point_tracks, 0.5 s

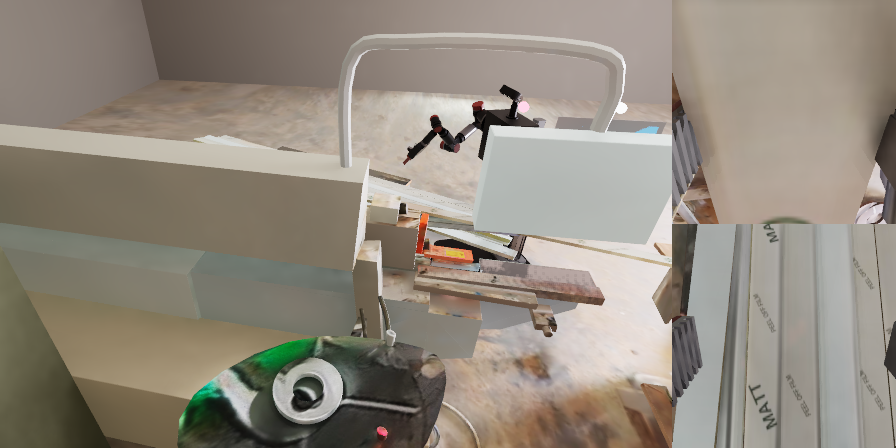R 451 -401 2573, -47 52 71, 57 -44 69, 70. L 809 -5 2129, 13 86 50, 39 -51 77, 58. Camera 1412, 0 -84 -55
0: (419.4, 148.0, 2.488)
1: (404.5, 162.8, 2.542)
2: (410.8, 158.0, 2.604)
10: (492.7, 202.8, 2.068)
11: (492.0, 219.4, 2.158)
12: (490.5, 227.0, 2.099)

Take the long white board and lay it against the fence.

0: (419.4, 147.9, 2.487)
1: (404.4, 162.8, 2.542)
2: (410.8, 158.0, 2.604)
10: (496.1, 205.9, 2.052)
11: (495.0, 224.3, 2.127)
12: (494.5, 228.1, 2.098)
